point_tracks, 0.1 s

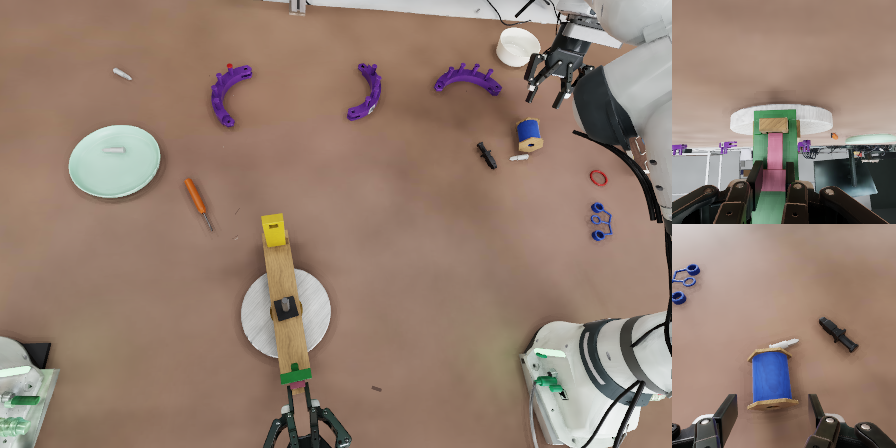R 505 -297 848, -19 84 50, -98 -20 -3, 64. L -60 272 556, -22 -70 68, -98 12 -19, 23. Camera 706, 10 -39 -92
0: (568.4, 48.7, 0.787)
1: (559.2, 106.2, 0.849)
2: (526.0, 99.0, 0.846)
10: (311.1, 484.5, 0.474)
11: (285.2, 396.7, 0.552)
12: (312.0, 391.1, 0.560)

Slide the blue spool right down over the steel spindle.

0: (568.4, 48.7, 0.787)
1: (559.1, 106.3, 0.849)
2: (526.1, 99.0, 0.847)
10: (312.1, 484.4, 0.483)
11: (293.0, 397.2, 0.564)
12: (305.5, 394.3, 0.568)
